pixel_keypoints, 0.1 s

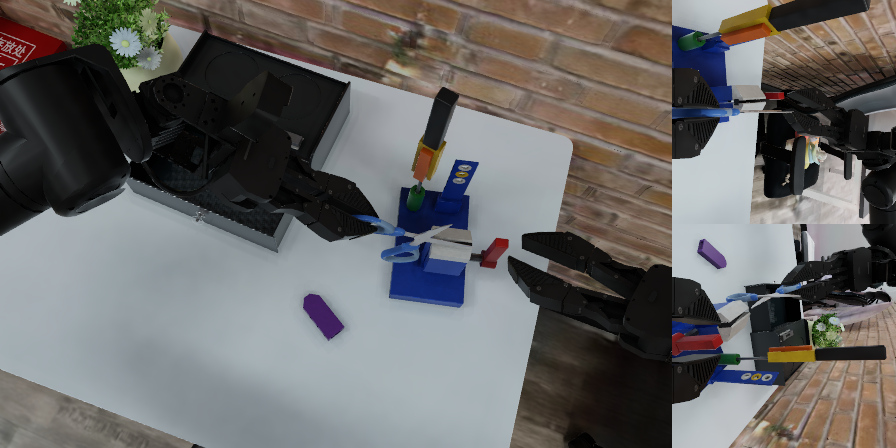R 219 37 654, -76 -37 53, 59 -73 33, 29. L 30 -2 642, 80 40 45, -23 89 -39, 9. Camera 771, 0 -38 -93

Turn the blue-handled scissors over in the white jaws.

R795620414668583433691526437 L438384490517495478525473472
